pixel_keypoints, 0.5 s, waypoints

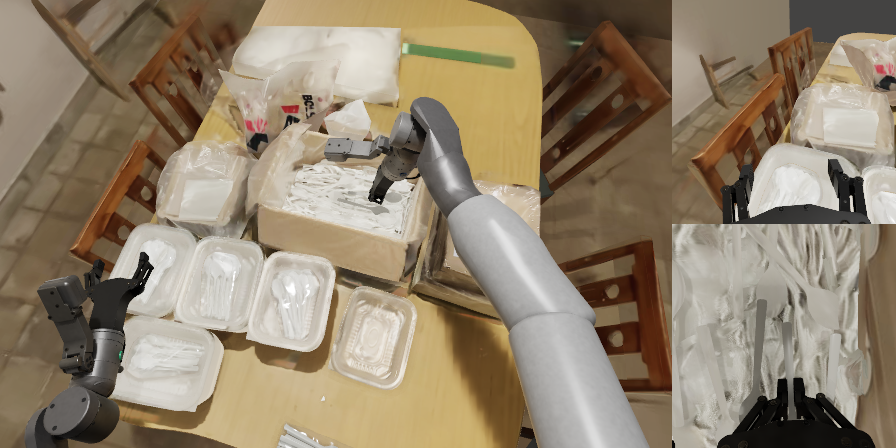R 84 -67 836, -19 31 93, 23 -91 35, 6. L -387 69 656, -17 -77 62, 98 -17 5, 72. Camera 803, 0 -41 -91

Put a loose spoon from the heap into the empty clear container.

R556403437537448447539436444
